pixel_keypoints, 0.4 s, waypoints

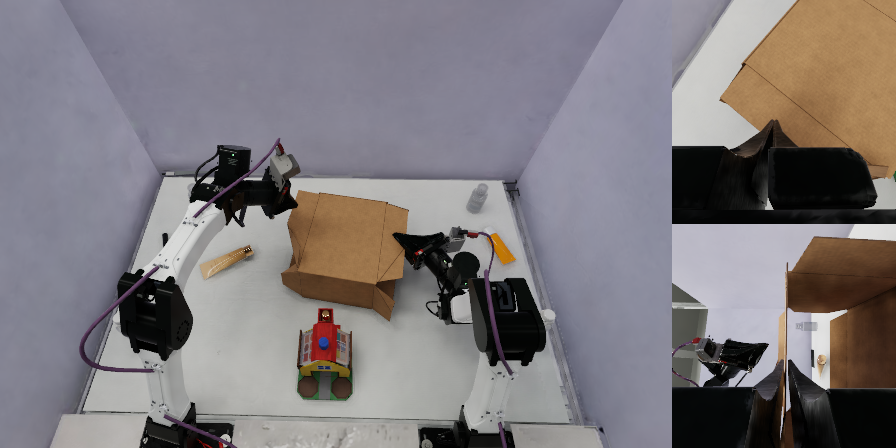R 160 30 990, -53 -71 46, 0 54 84, 3. L -103 -52 970, 77 -6 63, 46 73 -50, 0. Camera 980, -1 -56 -83

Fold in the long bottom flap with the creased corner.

R593574502562517507562522500 L415485535459491528456480532
